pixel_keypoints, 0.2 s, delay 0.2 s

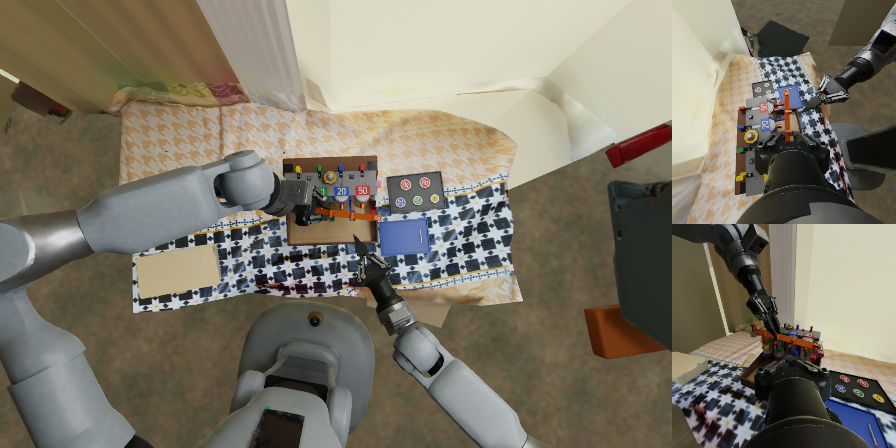R 46 33 917, -42 -83 37, 90 -43 5, 0. L -15 -25 896, 49 15 86, -13 99 -10, 18. Camera 1082, 0 -11 -99

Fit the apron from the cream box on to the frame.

R541584500514524500523516500 L465469507493490507494479505
